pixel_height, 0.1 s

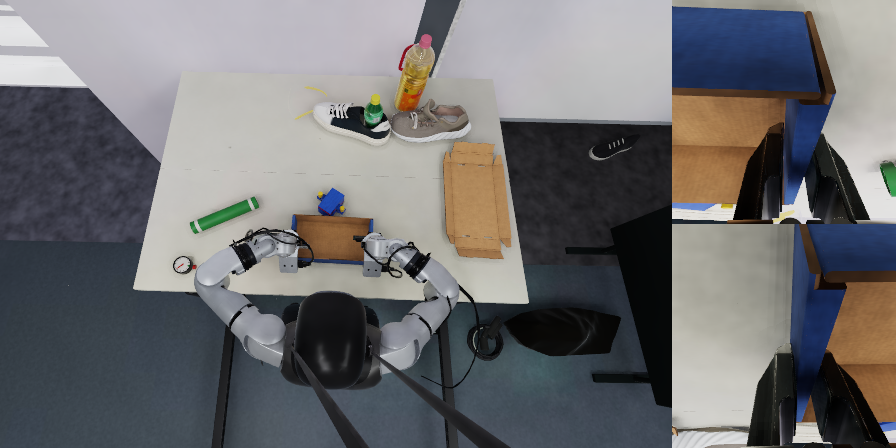R 120 966 277, 2 94 34, -100 0 5, 9. L -112 968 284, 2 94 34, -100 1 4, 11. Camera 1000, 2 95 33, 100 -2 0

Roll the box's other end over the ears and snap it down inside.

R371241035500499501491 L293239032500500500523
